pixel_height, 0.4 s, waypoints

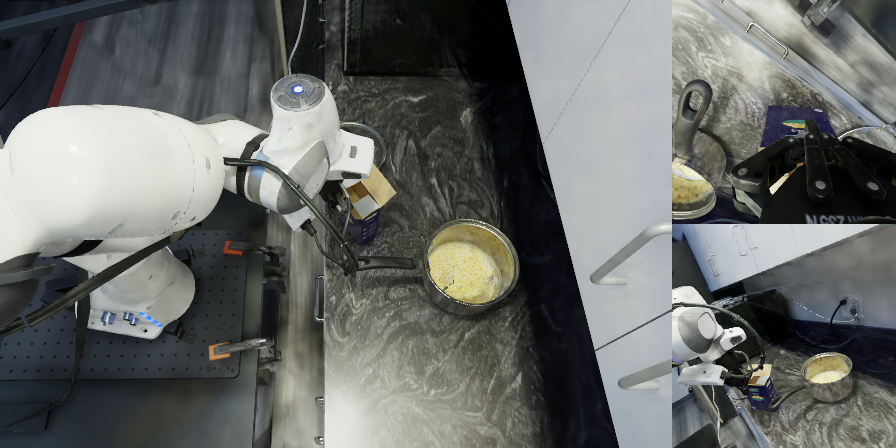R -7 811 479, 12 99 9, -58 -1 82, 0. Camera 938, 0 88 47, 100 0 0

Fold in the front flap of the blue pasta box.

R367167177492502516501
